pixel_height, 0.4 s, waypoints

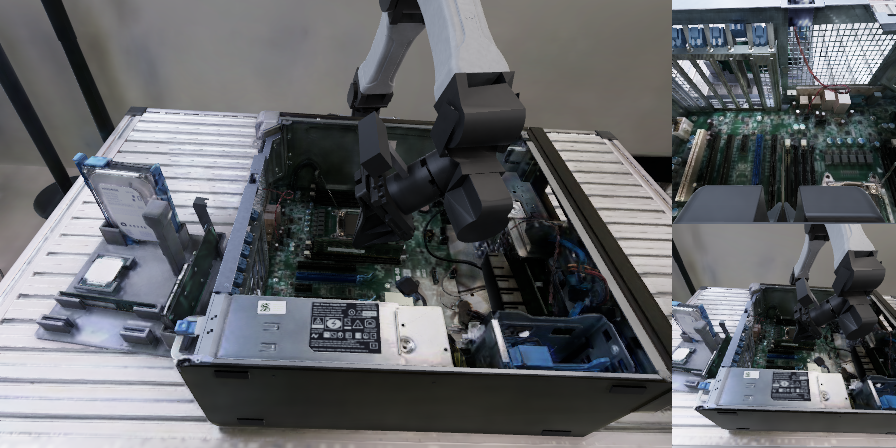R 60 415 367, -76 65 -1, 2 3 100, 1. Camera 489, 4 72 70, 100 -6 0

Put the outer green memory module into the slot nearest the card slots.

R360243067505500495499
